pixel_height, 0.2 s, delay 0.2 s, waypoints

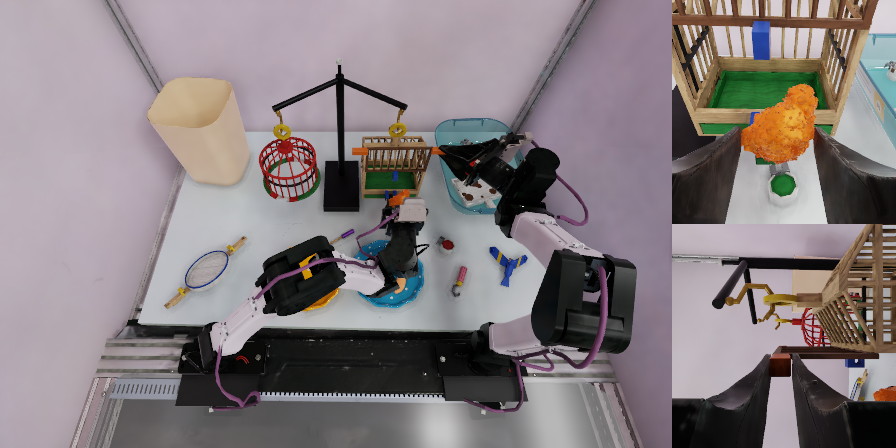R 234 557 523, -62 -2 79, 0 100 3, 14. L 139 688 472, 3 -13 99, 100 -1 -3, 51. Camera 849, -2 86 51, 100 3 0

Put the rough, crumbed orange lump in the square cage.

R446151292500500500486 L397193164498500500459
